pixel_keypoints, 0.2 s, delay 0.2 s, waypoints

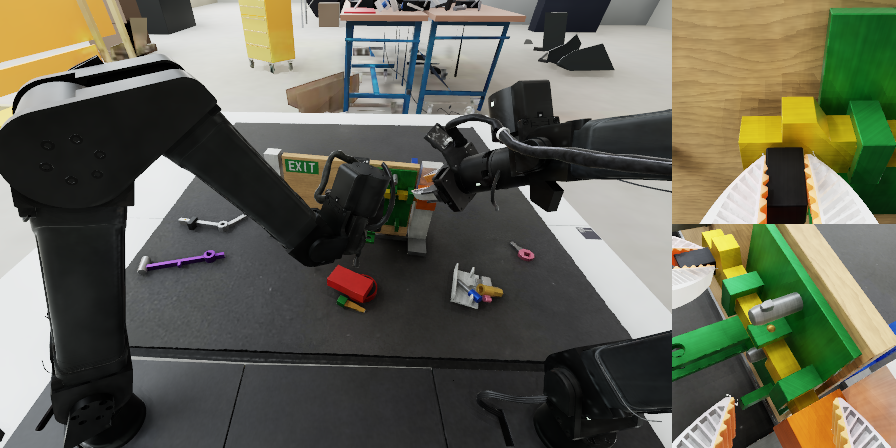R 164 -71 547, -48 5 88, 62 -68 38, 40. L 45 -54 600, 17 -39 90, 98 11 -14, 14. Camera 487, 0 -76 -65

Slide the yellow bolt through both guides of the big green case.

R648423500581457502596429498 L516495497536462495511459499
